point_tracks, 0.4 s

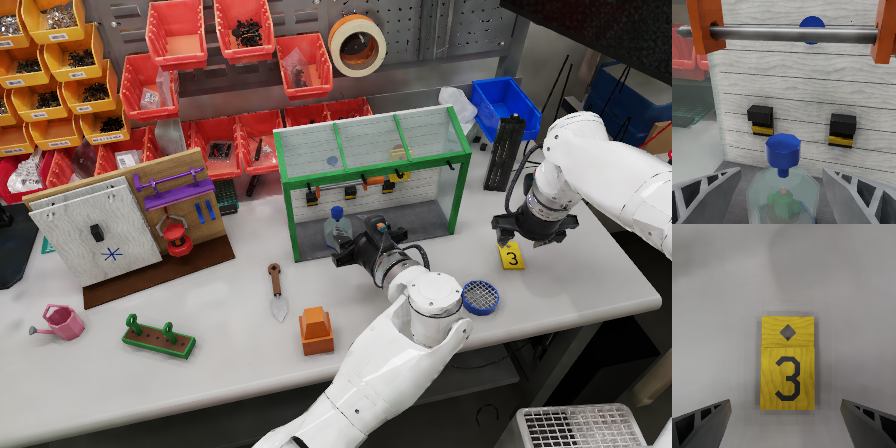R 363 45 913, 4 48 88, 100 0 -5, 60. L 26 2 914, -41 -46 79, 90 -33 27, 44. Camera 774, -3 -69 -73
0: (541.5, 217.1, 0.807)
1: (499.9, 246.8, 0.915)
2: (541.1, 246.8, 0.911)
10: (378.3, 256.3, 0.820)
11: (363.5, 219.7, 0.923)
12: (334.6, 230.4, 0.906)

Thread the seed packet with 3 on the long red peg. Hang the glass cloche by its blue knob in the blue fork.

0: (537.7, 224.4, 0.829)
1: (497.4, 252.5, 0.937)
2: (537.7, 252.6, 0.933)
10: (368.2, 251.2, 0.837)
11: (357.7, 215.3, 0.941)
12: (328.7, 224.6, 0.926)
